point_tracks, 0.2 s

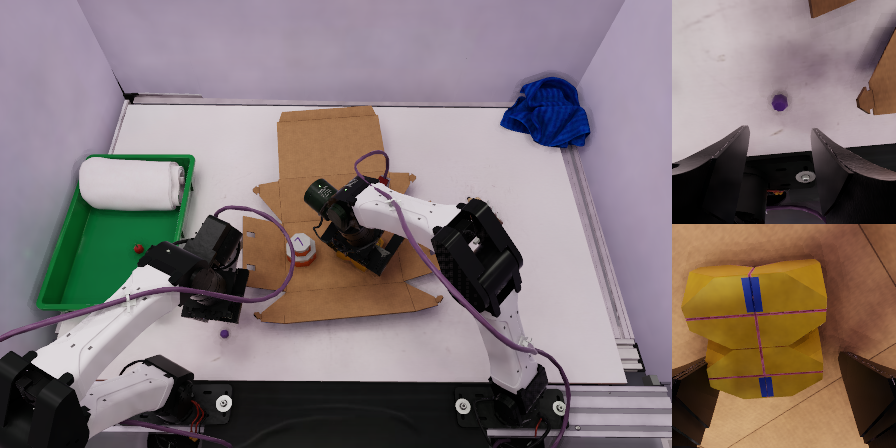R 47 71 1037, 22 26 94, 81 49 -33, 92. L -218 174 917, 4 29 96, 99 13 -8, 51. Camera 943, 0 -52 -85
0: (346.7, 244.9, 0.924)
1: (336.6, 244.0, 1.055)
2: (380.0, 271.0, 1.019)
10: (200.7, 308.3, 0.802)
11: (238.5, 319.2, 0.914)
12: (202.3, 313.7, 0.920)

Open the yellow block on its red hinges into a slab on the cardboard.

0: (345.4, 239.2, 0.910)
1: (334.1, 237.6, 1.041)
2: (378.3, 265.6, 1.007)
10: (200.7, 308.3, 0.802)
11: (238.3, 319.2, 0.914)
12: (202.5, 313.7, 0.919)
